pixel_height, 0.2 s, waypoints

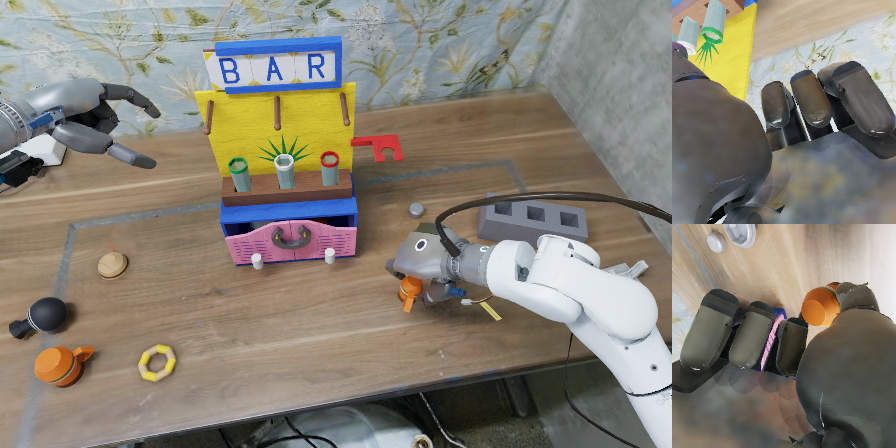R 137 677 348, 17 97 19, 61 5 -79, 36, tips -55 -137 236, -55 -187 237, -22 -139 139, -2 -145 133, 13 -153 127. L -281 453 466, 50 86 10, -18 -1 98, 85, tips -64 123 218, -67 226 218, -21 150 135, -3 156 125, 14 163 110. Camera 793, 0 82 58, 100 0 0

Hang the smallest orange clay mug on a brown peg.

R411275133492508509464 L139165316497500513502t500500500i500500500r500500500
